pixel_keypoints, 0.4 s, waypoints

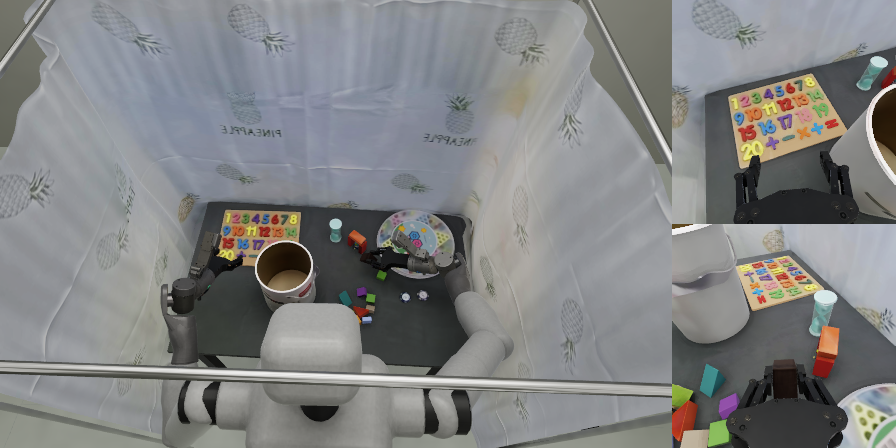R 122 113 1406, -86 -7 51, 36 -78 51, 29. L -339 97 1300, 23 -36 91, 96 25 -14, 72. Camera 1366, 0 -53 -85

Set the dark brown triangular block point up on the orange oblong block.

R561536508528534513532522508
